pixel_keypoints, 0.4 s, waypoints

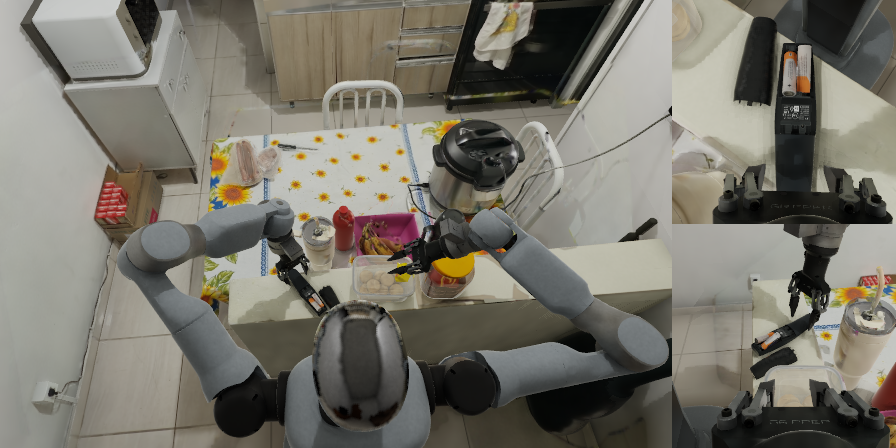R 150 116 1122, -73 34 60, 2 -86 51, 35. L -122 176 1301, 15 64 75, -79 54 -30, 61. Camera 1229, -2 -51 -86

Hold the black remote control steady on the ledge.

R591543500555574502554551498 L453551506451596505473572507
